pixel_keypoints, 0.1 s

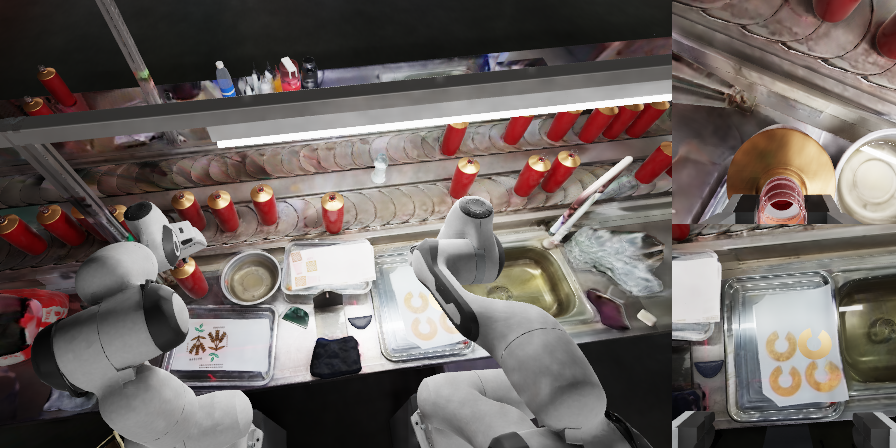R 285 114 1040, -1 53 85, 100 -3 3, 78. L -482 119 1195, 2 54 84, 87 -43 25, 24. Camera 1247, -1 -54 -84

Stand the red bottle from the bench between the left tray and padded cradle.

L325520469344548469338552474
